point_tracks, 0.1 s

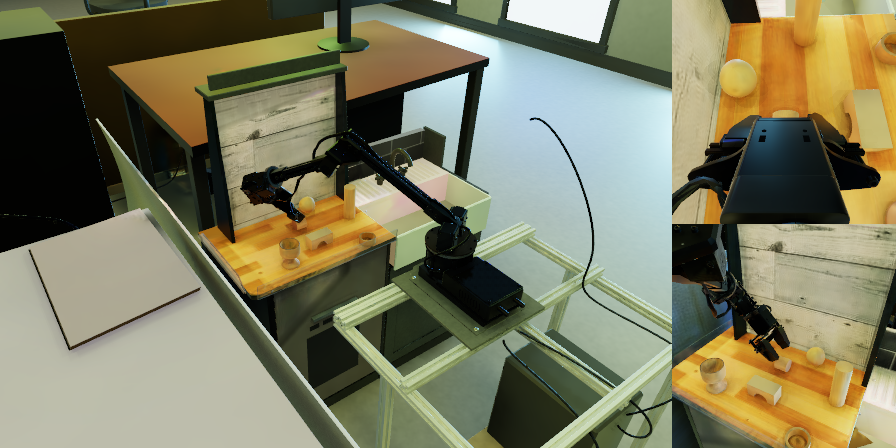R -101 -29 1314, 57 36 74, 56 49 -67, 42. Camera 766, 0 -83 -56
0: (262.0, 192.4, 1.225)
1: (288.5, 206.5, 1.335)
2: (301.2, 218.4, 1.293)

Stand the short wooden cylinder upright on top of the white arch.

0: (262.7, 191.5, 1.229)
1: (289.5, 205.7, 1.337)
2: (302.1, 217.5, 1.295)
